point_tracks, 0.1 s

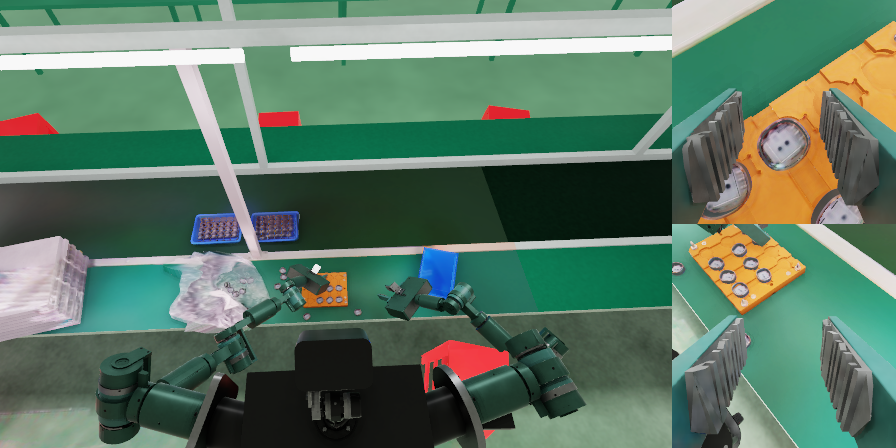R 181 251 1361, -56 1 83, 63 -64 43, 39. L -66 212 1556, 36 -2 93, 83 46 -31, 39. Camera 1440, -1 -57 -82
0: (408.8, 297.5, 1.261)
1: (380.6, 298.3, 1.348)
2: (389.8, 286.7, 1.374)
10: (308.0, 278.9, 1.444)
11: (326.1, 278.1, 1.547)
12: (314.6, 271.0, 1.565)

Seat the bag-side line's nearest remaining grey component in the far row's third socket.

0: (408.8, 297.5, 1.261)
1: (380.7, 298.0, 1.349)
2: (389.7, 286.9, 1.373)
10: (307.4, 278.3, 1.437)
11: (325.6, 277.4, 1.539)
12: (314.3, 270.5, 1.558)
